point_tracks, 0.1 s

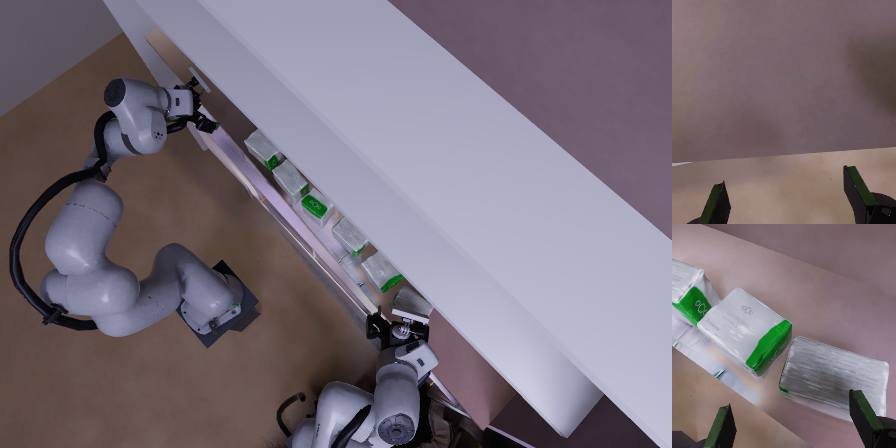R 156 223 1103, 13 -46 88, 98 18 -5, 88. L -388 -326 1322, 36 -7 93, 69 69 -22, 88. Camera 1237, 0 -28 -96
0: (397.1, 345.2, 0.998)
1: (376.4, 307.7, 1.105)
2: (418.3, 315.7, 1.100)
10: (181.3, 109.8, 1.210)
11: (219.7, 128.2, 1.310)
12: (197.7, 105.6, 1.333)

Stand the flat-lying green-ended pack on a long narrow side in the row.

0: (393.2, 337.2, 1.005)
1: (369.0, 300.8, 1.108)
2: (411.0, 304.2, 1.107)
